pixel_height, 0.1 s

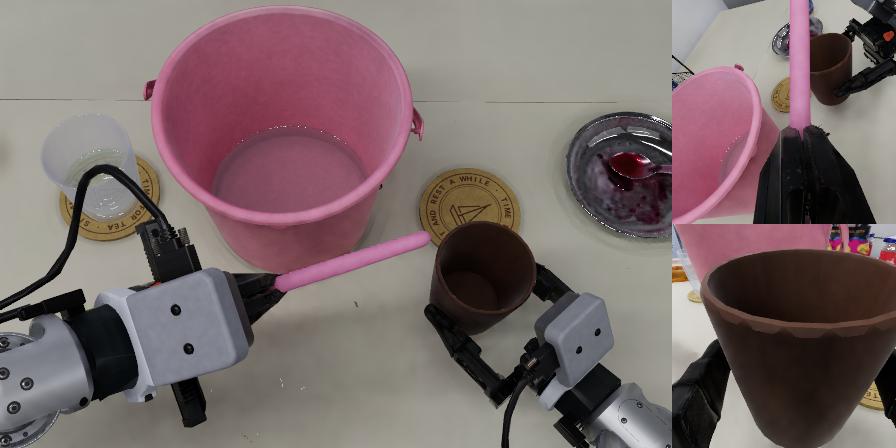R 119 602 220, -64 10 76, 76 2 65, 73. L -41 461 171, 76 43 48, 33 39 -86, 2. Camera 693, 0 91 42, 100 0 0

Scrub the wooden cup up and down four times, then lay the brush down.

R495282095501503500460 L276302198500502513498
